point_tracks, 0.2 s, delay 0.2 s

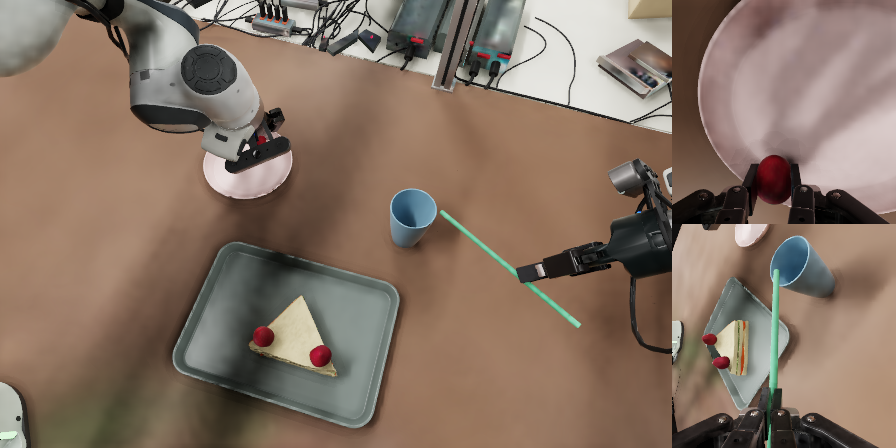R 268 69 595, -70 32 64, 68 2 73, 4. L -165 -185 919, 1 6 100, -92 38 -1, 29. Camera 754, 0 -47 -88
0: (627.9, 248.9, 0.518)
1: (526.5, 274.3, 0.586)
2: (532.7, 273.1, 0.604)
10: (246.4, 120.8, 0.799)
11: (248.1, 141.8, 0.918)
12: (269.4, 133.1, 0.919)

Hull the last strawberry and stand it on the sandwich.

0: (627.8, 248.7, 0.518)
1: (527.0, 274.0, 0.588)
2: (532.1, 273.1, 0.602)
10: (262.4, 109.3, 0.731)
11: (268.8, 132.6, 0.850)
12: (278.3, 128.5, 0.851)
